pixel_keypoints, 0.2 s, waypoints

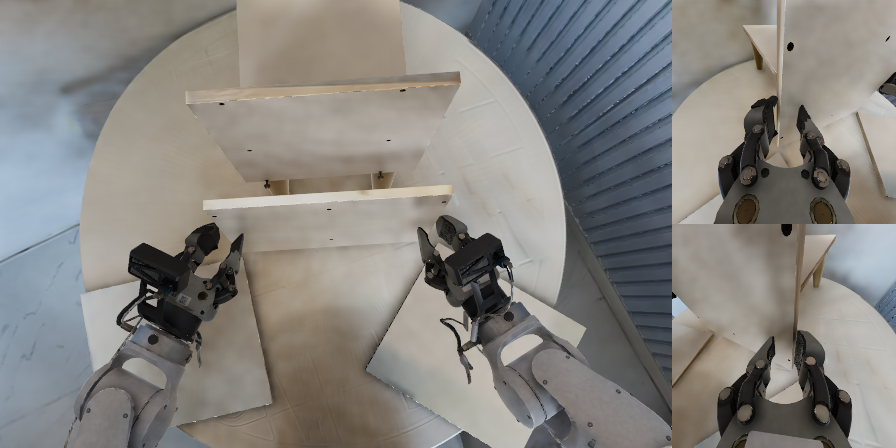R 134 6 759, -51 -78 37, 86 -49 16, 27. L -149 18 734, 42 -84 34, 91 39 -18, 26. Camera 896, -1 -14 -99

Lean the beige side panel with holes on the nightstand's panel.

R637604498572512492596490492 L360631500420526497394506497
